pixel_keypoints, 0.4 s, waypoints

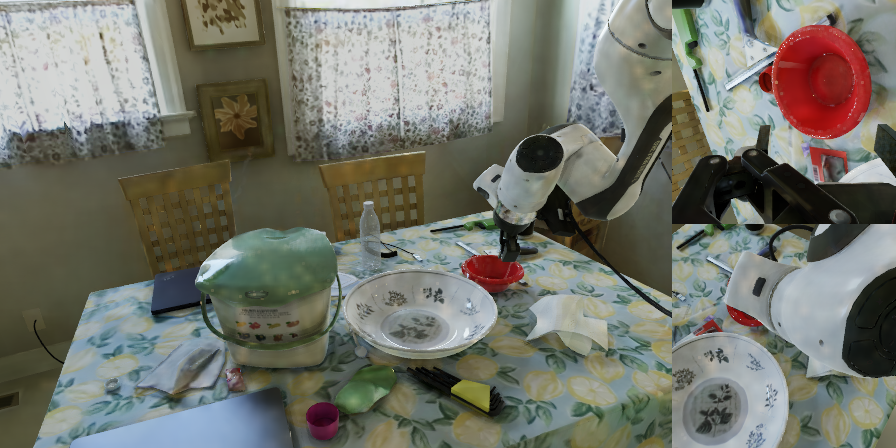R 377 37 1031, 14 44 89, -5 90 -44, 78. Camera 614, -7 -93 -37

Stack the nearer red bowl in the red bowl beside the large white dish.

R678490487664494490669559484
